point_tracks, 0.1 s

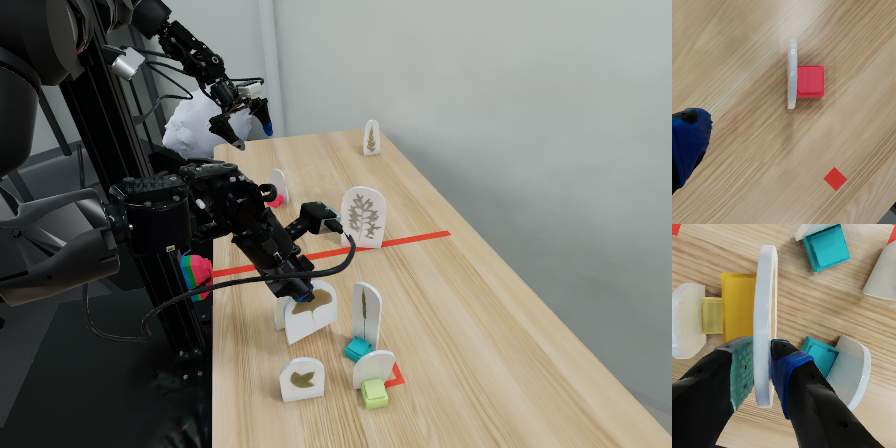R -46 101 526, 35 66 67, 55 43 -72, 6. L -196 -207 893, 55 82 19, -52 51 -68, 93. Camera 526, 0 -80 -59
0: (265.0, 241.9, 0.446)
1: (300.3, 288.8, 0.535)
2: (308.8, 298.8, 0.517)
10: (227.1, 97.1, 0.870)
11: (240.3, 148.4, 0.854)
12: (271.3, 132.2, 0.932)

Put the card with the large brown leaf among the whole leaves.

0: (239.6, 256.7, 0.433)
1: (279.7, 303.2, 0.521)
2: (286.5, 311.4, 0.507)
10: (227.1, 97.0, 0.870)
11: (240.1, 148.4, 0.854)
12: (271.4, 132.2, 0.932)
